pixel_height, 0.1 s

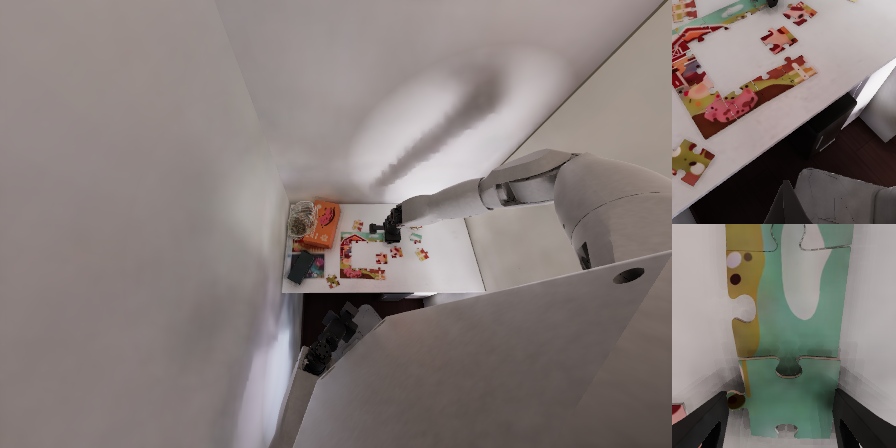R 252 967 397, 0 100 -2, 4 2 100, 55. L 47 801 59, 47 63 62, 79 1 -61, 0. Base. Head -38 65. Camera 983, 0 90 44, 100 0 0

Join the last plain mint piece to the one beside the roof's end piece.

R389237015500500500495 L350309182500500500500 B500500500 E500500
